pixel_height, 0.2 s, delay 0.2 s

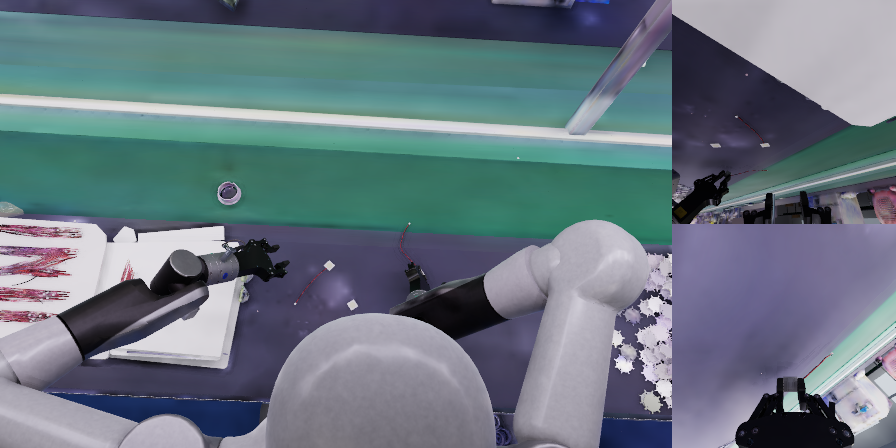R 202 1141 360, 15 74 66, -53 -50 68, 17. L -111 1046 368, 59 71 39, -55 0 84, 33. Camera 1173, 1 92 39, 100 -1 0

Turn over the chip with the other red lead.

R421277032496473477494 L277257127500500500501
